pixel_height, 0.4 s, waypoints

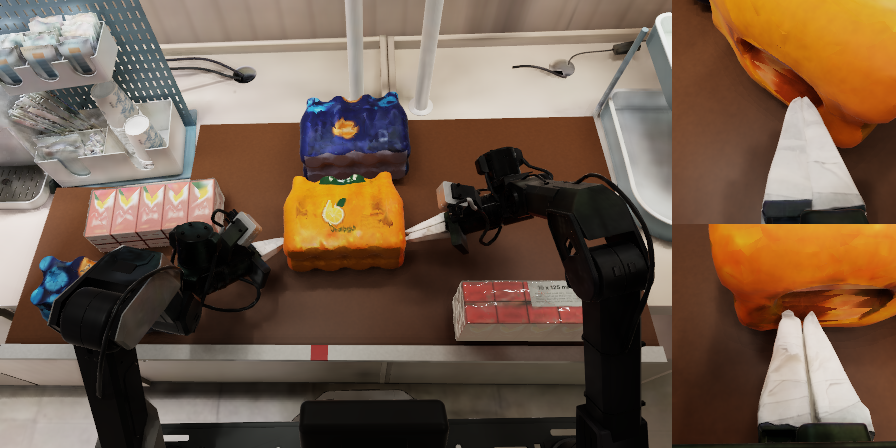R 91 817 413, -89 46 -3, -2 3 100, 0. L -154 815 401, 65 47 59, 68 -1 -74, 0. Camera 908, -5 88 47, 100 6 0

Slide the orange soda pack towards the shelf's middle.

R408209086503525499500 L277214089495519507500
